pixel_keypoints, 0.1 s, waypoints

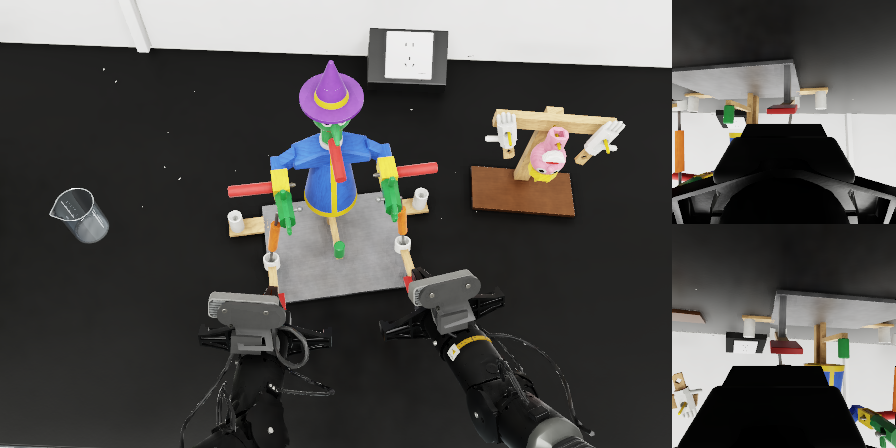R 115 75 792, -25 -55 80, -96 25 -12, 0. L -86 99 772, 2 -58 81, -100 -2 1, 0. Camera 824, 1 -49 -87

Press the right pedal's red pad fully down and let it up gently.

R618674503590580503576585503 L426715498430609498445611498
